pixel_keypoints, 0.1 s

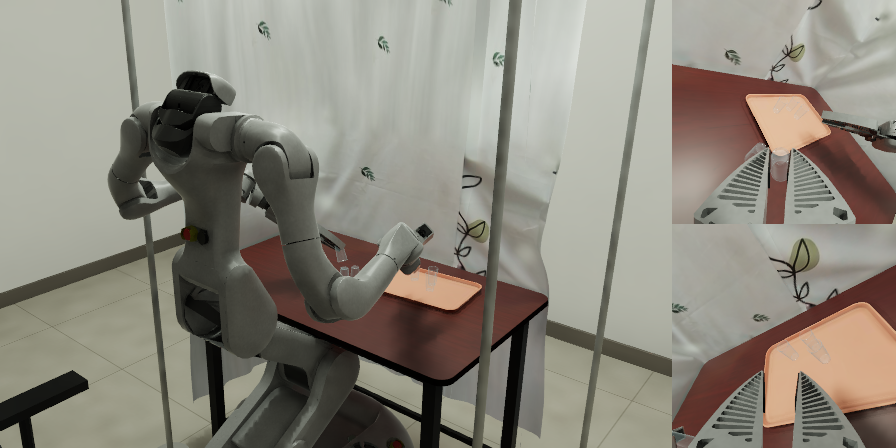R 204 110 1956, 16 20 97, 65 72 -26, 43. L 7 65 2029, 83 54 16, 30 -18 -94, 25. Camera 890, 0 -94 -34

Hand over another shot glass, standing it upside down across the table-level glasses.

R577541513572550512593569507 L467505495500543506496539502
